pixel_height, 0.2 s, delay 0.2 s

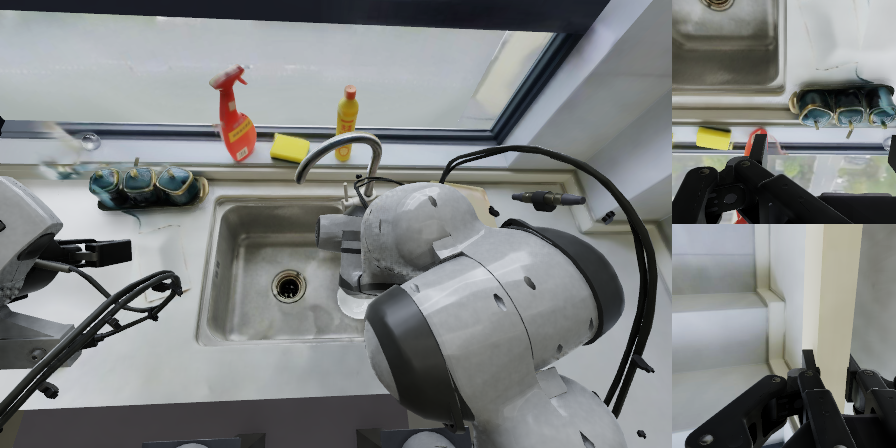R 333 762 348, 96 26 9, -26 96 -3, 22. L -312 469 188, -1 88 48, -100 0 -3, 89. Camera 867, 6 89 45, 100 -7 0

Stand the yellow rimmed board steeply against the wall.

R452239111500503504478 L094247397500500500501
